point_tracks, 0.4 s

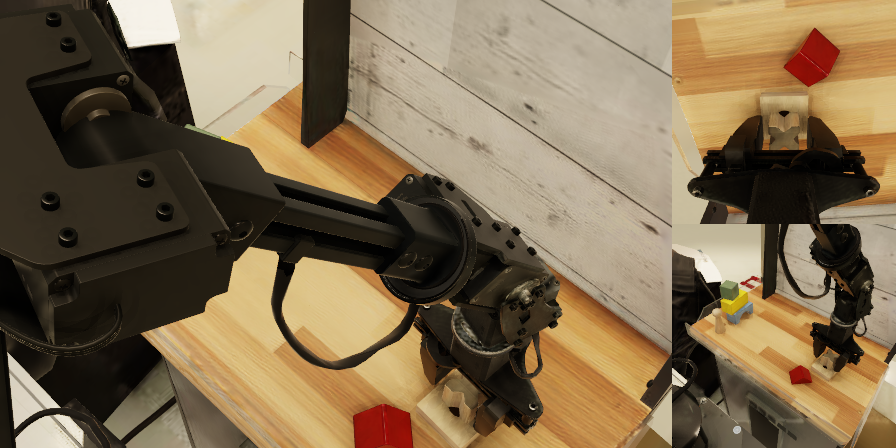R 87 110 598, 1 55 83, -65 -63 43, 40. Camera 591, 0 -56 -83
0: (490.6, 304.2, 0.498)
1: (500.2, 424.0, 0.585)
2: (435.3, 359.4, 0.611)

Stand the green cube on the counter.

0: (497.4, 267.4, 0.473)
1: (514.3, 402.9, 0.558)
2: (435.8, 328.4, 0.587)
